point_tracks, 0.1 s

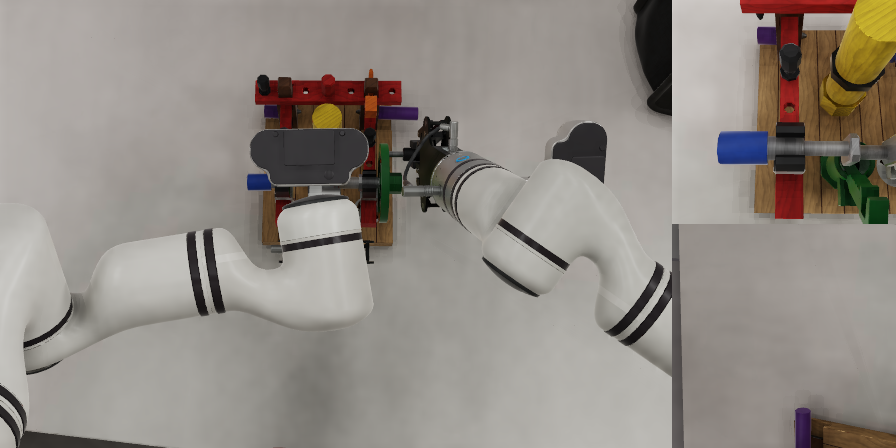R 87 -70 961, -17 -24 96, -1 97 24, 13. L -9 29 979, 0 3 100, 100 1 0, 0. Camera 1018, 0 -28 -96
0: (455.0, 177.8, 0.846)
1: (421.7, 138.7, 0.956)
2: (420.7, 171.1, 0.965)
10: (325.6, 251.9, 0.859)
11: (336.5, 251.6, 0.979)
12: (317.2, 251.4, 0.979)

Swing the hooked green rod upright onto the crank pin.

0: (455.1, 178.2, 0.846)
1: (421.6, 145.4, 0.958)
2: (420.9, 164.8, 0.963)
10: (326.0, 236.7, 0.855)
11: (336.8, 237.2, 0.975)
12: (317.5, 237.0, 0.975)
